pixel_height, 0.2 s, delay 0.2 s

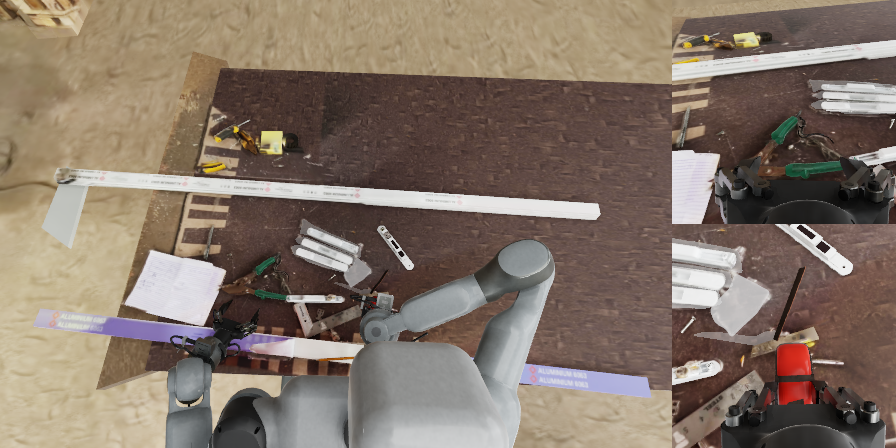R 143 1193 238, 7 94 34, 98 -1 -20, 34. L -259 1135 241, 25 59 77, 95 -1 -30, 89. Camera 1277, 1 91 41, 100 -1 0

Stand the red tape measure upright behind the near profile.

R375312075500500500466
